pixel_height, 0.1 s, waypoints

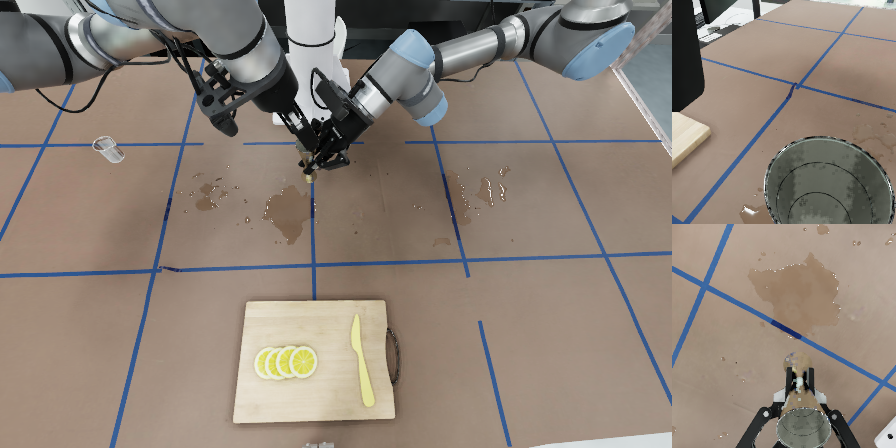R -42 416 379, 30 94 17, -51 1 86, 72. L -41 527 385, -66 65 -38, -50 0 87, 21. Camera 704, 4 91 42, 100 -5 0

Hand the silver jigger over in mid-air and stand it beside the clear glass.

R306142257500499501501 L307166178500500500479
